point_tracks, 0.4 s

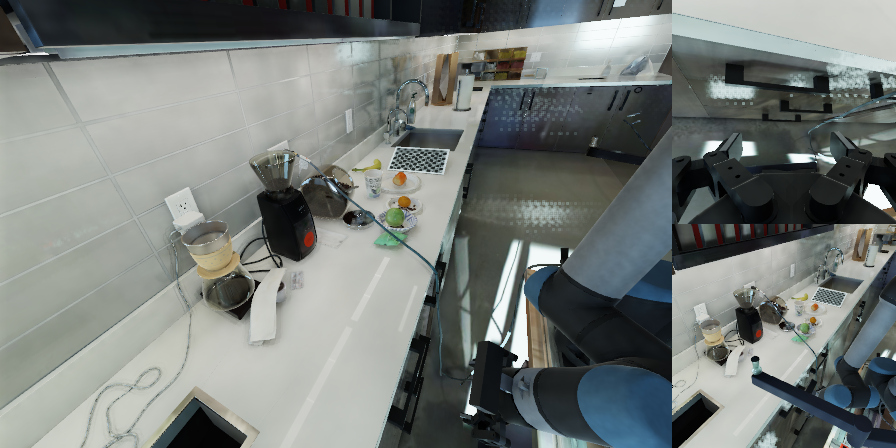R 256 315 509, -15 47 87, 41 -77 49, 85. Camera 591, -8 -84 -54
0: (517.9, 395.7, 0.405)
1: (466.3, 421.5, 0.484)
2: (475.6, 362.1, 0.535)

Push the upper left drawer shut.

done
